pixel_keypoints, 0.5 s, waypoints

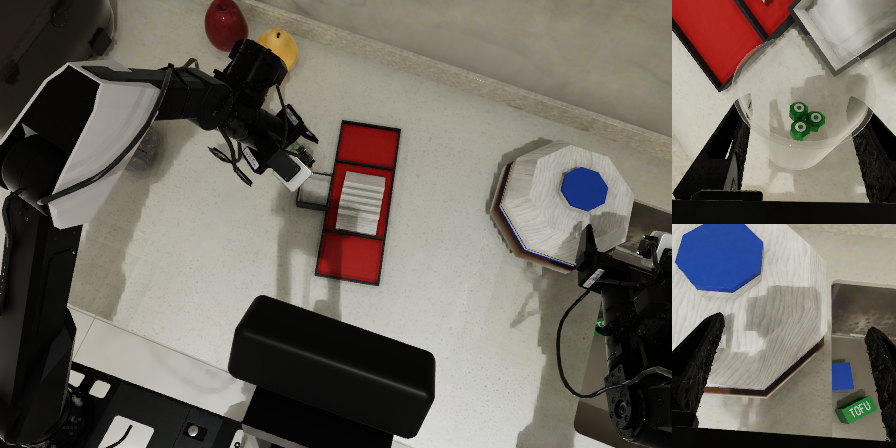R 388 30 654, 31 -66 68, 93 34 -9, 86. L -58 -117 783, 48 17 86, -71 66 26, 57. Camera 781, 1 -28 -96

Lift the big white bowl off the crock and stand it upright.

R750597504711476498784513498 L419355500451414498479372502
